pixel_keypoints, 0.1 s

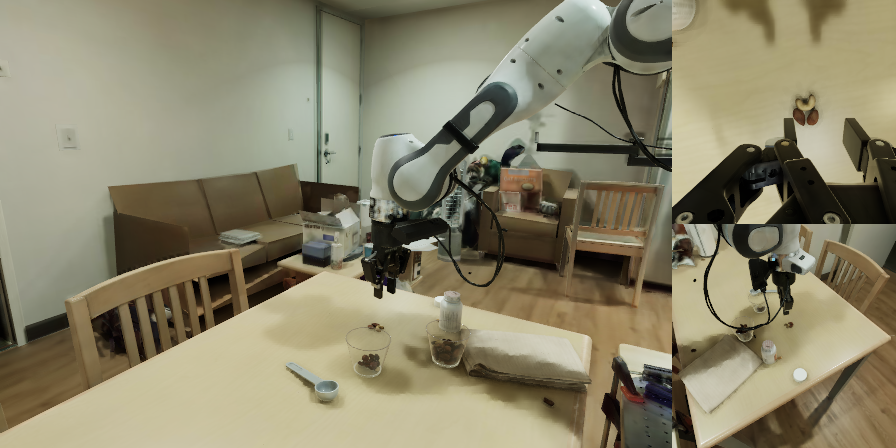R 111 151 919, -2 96 26, -75 16 -64, 40. Camera 471, 0 -97 -24

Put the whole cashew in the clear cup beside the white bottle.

R547530510553601505538610510
